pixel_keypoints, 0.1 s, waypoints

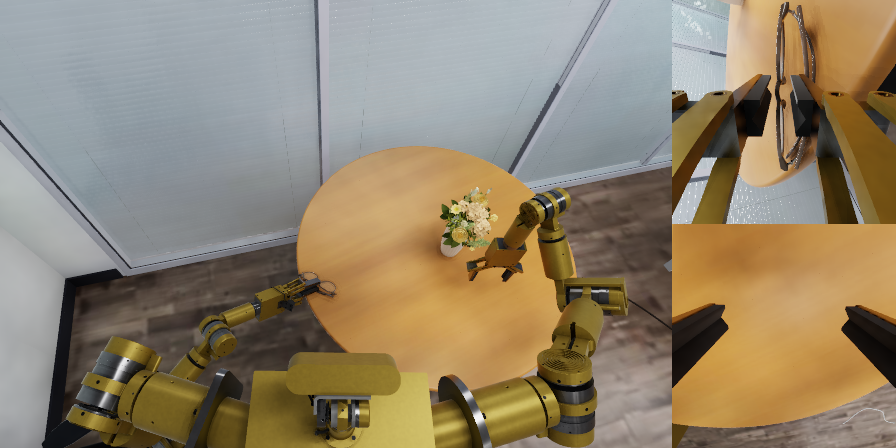R 482 178 1307, 1 55 84, 100 2 -3, 91. L -72 206 1374, 74 -21 63, -19 84 51, 17. Camera 1294, 1 -55 -84

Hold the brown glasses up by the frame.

R662555499632581499667582499 L450608501479595498480586502
